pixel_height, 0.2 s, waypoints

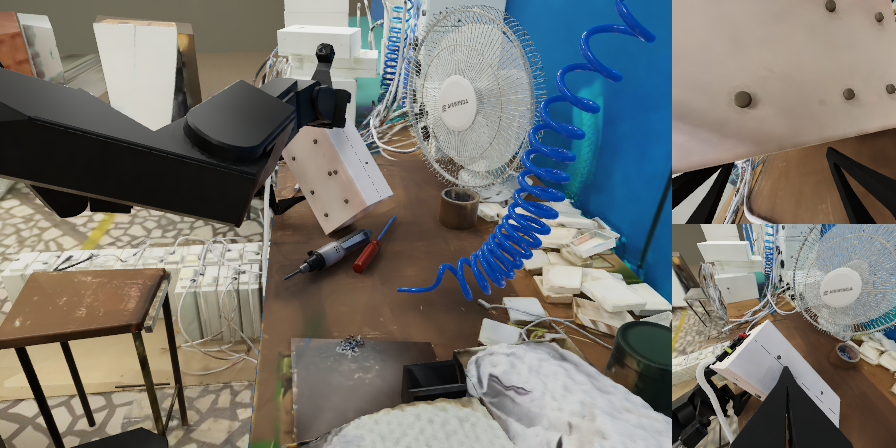R -2 277 939, 33 41 85, 93 0 -36, 0. L -83 449 1037, 97 -11 23, 23 76 -61, 99. Camera 546, 0 48 88, 100 0 0

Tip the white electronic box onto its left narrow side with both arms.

R331111271500501501500 L303163137499500493501
